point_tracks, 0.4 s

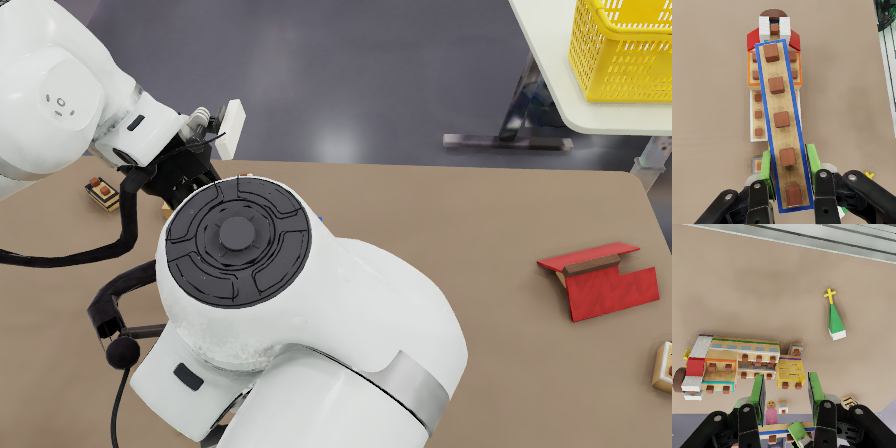R -88 136 574, -12 38 92, -98 10 -17, 43. L -138 9 725, 51 61 61, 7 68 -73, 32. Camera 778, 0 -62 -78
0: (248.2, 332.4, 0.464)
1: (281.3, 351.2, 0.579)
2: (219.8, 359.6, 0.568)
10: (167.2, 169.8, 0.652)
11: (229.4, 244.7, 0.706)
12: (232.3, 217.6, 0.744)

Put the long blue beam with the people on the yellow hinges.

0: (248.1, 333.8, 0.463)
1: (281.5, 352.2, 0.578)
2: (219.3, 360.7, 0.568)
10: (169.2, 179.1, 0.656)
11: (230.5, 241.0, 0.729)
12: (232.8, 229.2, 0.742)
